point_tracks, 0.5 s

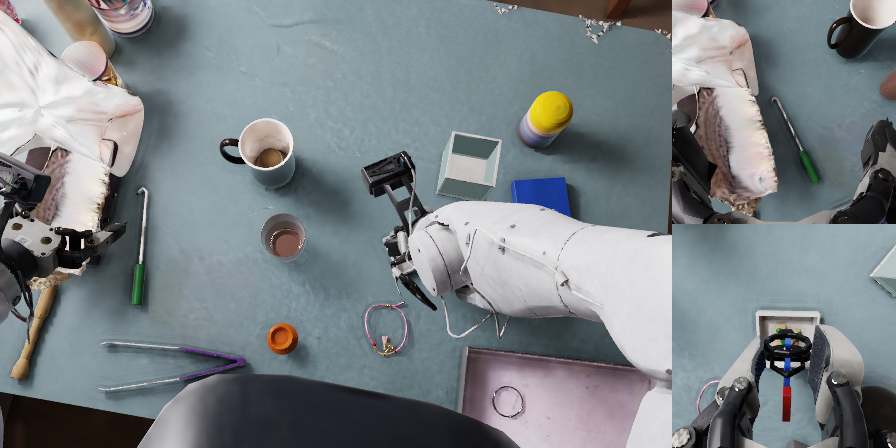R 109 11 999, -14 -9 99, 91 -40 9, 35. L -326 -26 847, 34 -58 74, 91 40 -10, 120. Camera 1039, 0 -23 -97
0: (431.3, 240.6, 0.881)
1: (392.1, 238.8, 0.997)
2: (425.2, 224.1, 1.002)
10: (13.4, 262.1, 0.758)
11: (127.8, 225.8, 0.840)
12: (31.9, 181.8, 0.854)

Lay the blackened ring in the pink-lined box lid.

0: (426.1, 222.4, 0.872)
1: (389.1, 221.7, 0.988)
2: (418.6, 208.7, 0.992)
